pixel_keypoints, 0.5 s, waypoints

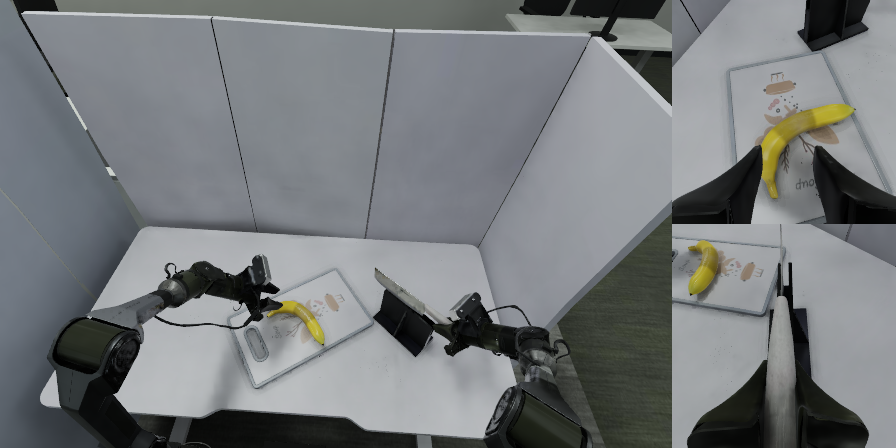R 253 246 837, -55 8 83, 72 -45 53, 14. L -154 192 892, 64 34 69, 29 72 -63, 41. Camera 929, 2 -67 -74

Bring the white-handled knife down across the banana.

R647669512602661517607654508 L402596500443624503438598497
